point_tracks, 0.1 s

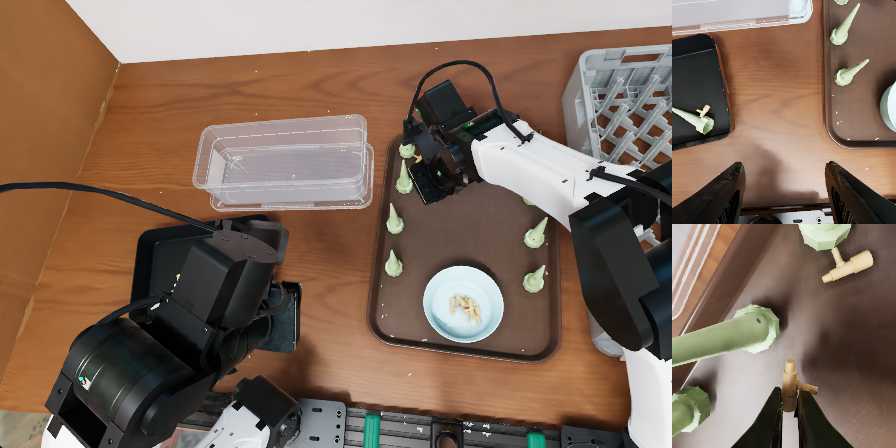R 163 -66 779, -11 17 98, 89 -41 17, 8. L -68 85 536, 25 -13 96, 97 7 -24, 43. Camera 754, -19 -38 -91
0: (453.6, 166.6, 0.661)
1: (421.6, 190.0, 0.776)
2: (435.1, 183.6, 0.781)
10: (233.3, 329.5, 0.421)
11: (304.5, 296.9, 0.529)
12: (255.7, 291.1, 0.544)

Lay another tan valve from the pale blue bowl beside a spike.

0: (449.8, 169.5, 0.676)
1: (420.6, 190.6, 0.792)
2: (431.6, 185.5, 0.795)
10: (233.1, 329.6, 0.421)
11: (304.6, 297.0, 0.529)
12: (255.1, 291.1, 0.544)
